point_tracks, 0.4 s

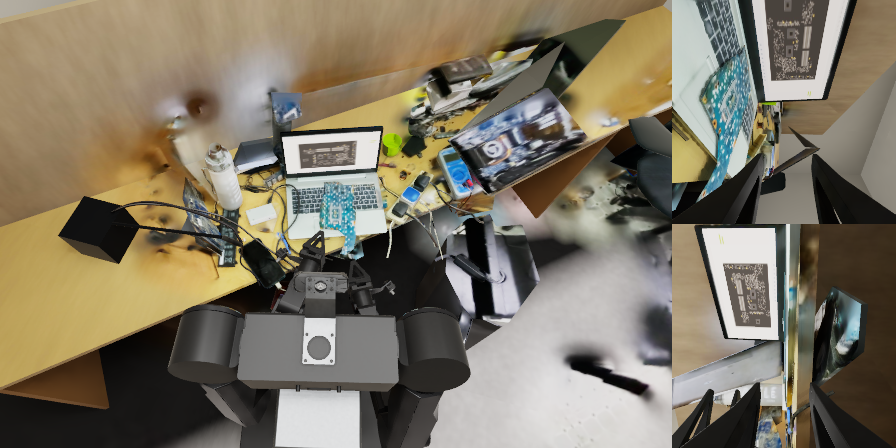R 54 132 1279, -23 -86 45, -2 47 88, 36. L -46 40 1228, 31 -83 46, 2 -48 -88, 36. Camera 1205, 2 -47 -88
0: (363.7, 303.3, 1.225)
1: (354.1, 263.2, 1.254)
2: (353.0, 270.0, 1.304)
10: (306.7, 272.9, 1.172)
11: (320.6, 232.9, 1.203)
12: (320.8, 241.4, 1.252)

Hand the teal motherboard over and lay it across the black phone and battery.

0: (361.5, 292.5, 1.239)
1: (351.7, 253.1, 1.269)
2: (350.7, 260.2, 1.318)
10: (306.8, 272.8, 1.172)
11: (320.6, 232.9, 1.203)
12: (320.9, 241.3, 1.252)
